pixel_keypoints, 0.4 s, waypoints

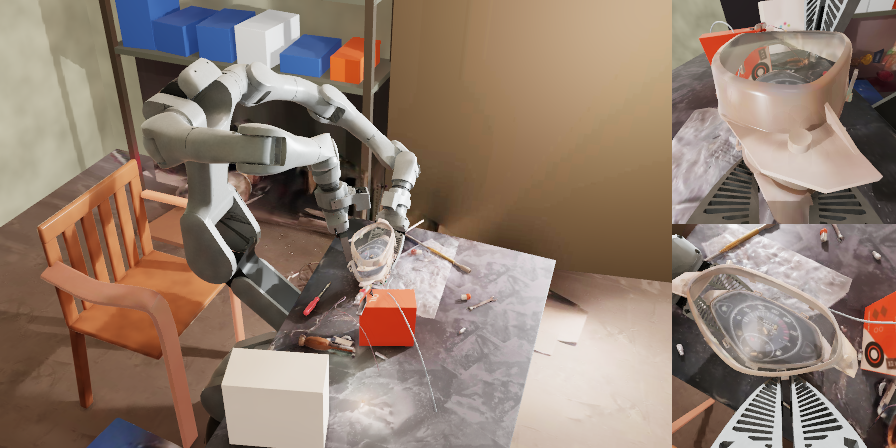R 35 88 1884, 21 79 57, 16 55 -82, 11. L 134 116 2012, -28 91 -32, -92 -16 36, 68. Camera 1258, 0 -83 -56

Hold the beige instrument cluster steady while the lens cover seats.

R503508512510554509512561513 L554503500531553499557561501
